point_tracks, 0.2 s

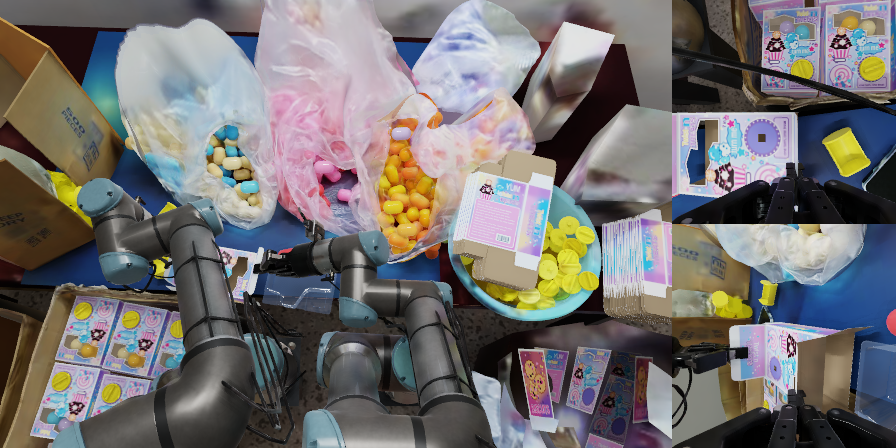R -181 106 1115, -86 19 47, 51 40 76, 1. L -385 78 1137, 15 41 90, -97 -10 21, 2. Camera 1209, 0 -38 -93
0: (301.1, 261.1, 1.059)
1: (256.3, 267.7, 1.107)
2: (261.9, 270.6, 1.123)
10: (150.6, 237.0, 1.029)
11: (171.7, 255.8, 1.139)
12: (179.8, 256.8, 1.134)

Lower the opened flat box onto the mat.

0: (301.0, 262.0, 1.063)
1: (256.4, 268.6, 1.112)
2: (261.9, 271.4, 1.128)
10: (151.5, 237.7, 1.033)
11: (172.6, 256.4, 1.143)
12: (180.2, 257.4, 1.139)
